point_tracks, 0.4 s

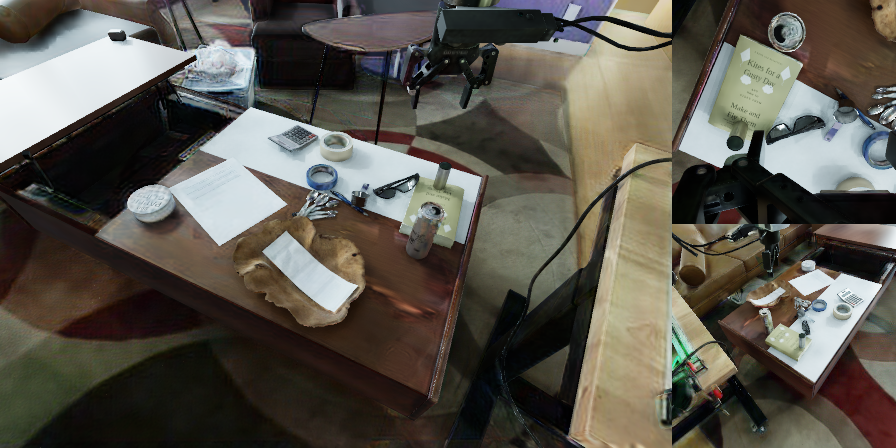R 188 -215 600, -1 66 75, -100 3 -4, 88. Camera 673, 4 -64 -76
0: (456.7, 36.3, 0.509)
1: (466.7, 106.9, 0.602)
2: (408.9, 107.8, 0.598)

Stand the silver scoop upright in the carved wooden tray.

0: (425.1, 59.7, 0.565)
1: (438.6, 122.5, 0.655)
2: (384.9, 119.6, 0.658)
